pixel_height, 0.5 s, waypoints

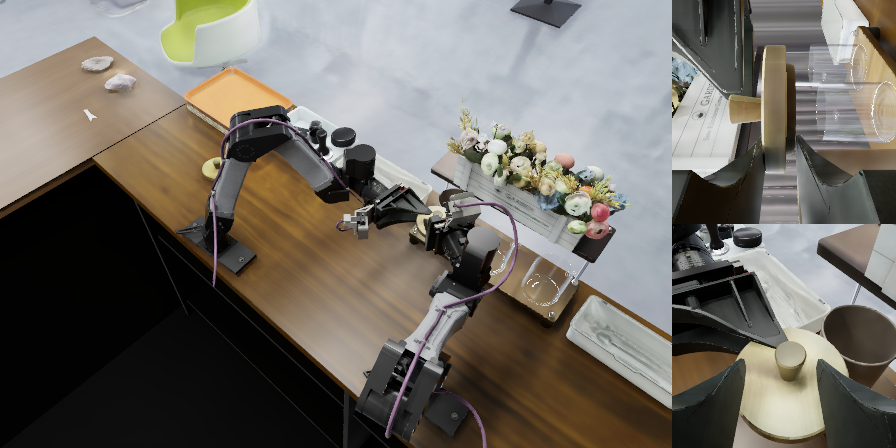R 215 867 714, -23 4 97, 97 -3 23, 49. L 195 904 756, 66 0 -75, 1 100 1, 20. Camera 1092, 0 78 63, 100 1 0

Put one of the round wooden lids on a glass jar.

R438214223501506500500 L424215188500500500480
